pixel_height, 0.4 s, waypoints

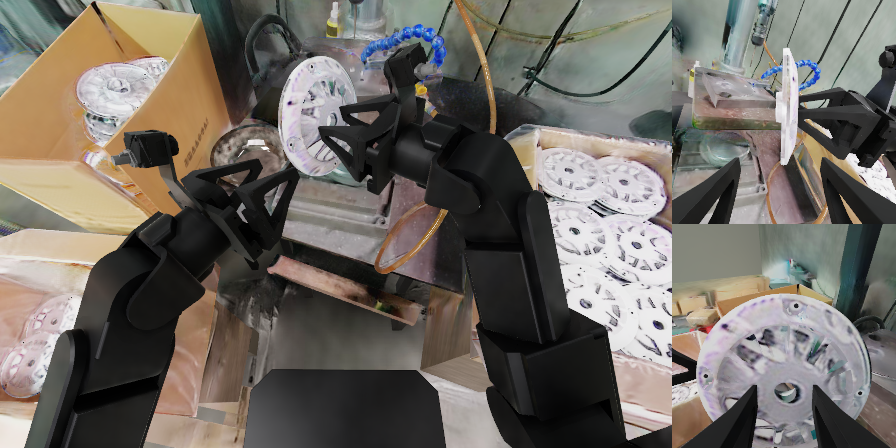R 0 254 291, -81 14 58, 58 0 81, 40. L -75 264 221, 58 6 81, 77 -36 -52, 61. Base. Camera 668, 0 86 51, 100 0 0

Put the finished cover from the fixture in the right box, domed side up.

R369130414493499492460 L247185390487500509503 B500500501
